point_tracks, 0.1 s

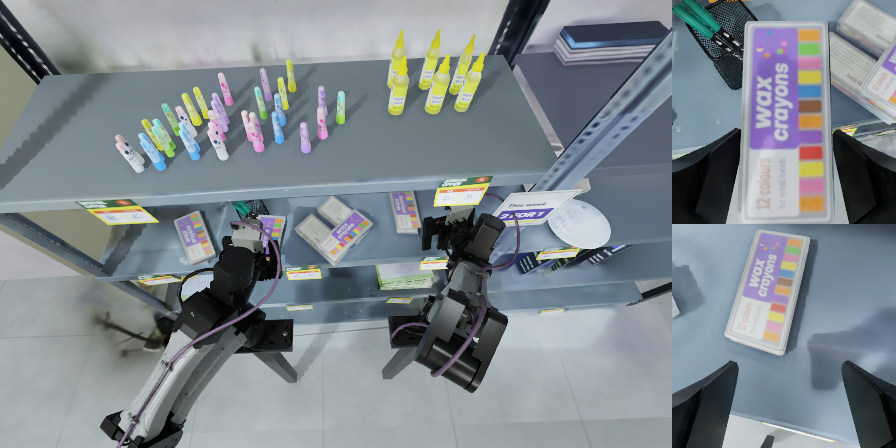R 279 7 920, -26 -55 79, 96 -24 15, 86. L -180 69 809, 11 -57 82, 99 8 -8, 73. Camera 880, -1 -52 -85
0: (458.8, 253.0, 0.826)
1: (417.6, 231.0, 0.913)
2: (452.2, 221.9, 0.928)
10: (246.9, 287.2, 0.711)
11: (281.5, 253.6, 0.806)
12: (244.9, 250.5, 0.813)

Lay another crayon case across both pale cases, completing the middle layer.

0: (458.8, 253.0, 0.826)
1: (417.5, 231.0, 0.913)
2: (452.3, 221.9, 0.928)
10: (255.3, 275.4, 0.719)
11: (292.5, 242.7, 0.799)
12: (262.5, 235.5, 0.813)
